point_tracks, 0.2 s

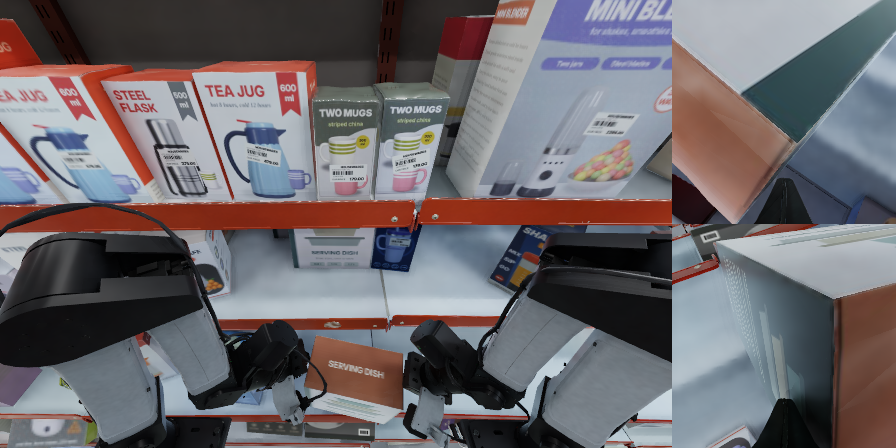R 159 356 564, -38 53 75, -88 -47 -11, 0. L -71 314 579, 48 30 83, -81 51 28, 0. Camera 883, -1 -77 -64
0: (442.9, 376.2, 0.474)
1: (409.3, 381.6, 0.565)
2: (401.9, 378.1, 0.563)
10: (270.0, 367.2, 0.479)
11: (302.4, 359.4, 0.581)
12: (309.0, 356.3, 0.576)

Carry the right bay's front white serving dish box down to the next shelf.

0: (439.0, 372.5, 0.473)
1: (403.7, 377.6, 0.564)
2: (396.6, 374.1, 0.561)
10: (273.2, 366.7, 0.477)
11: (307.2, 360.1, 0.576)
12: (313.7, 357.1, 0.570)
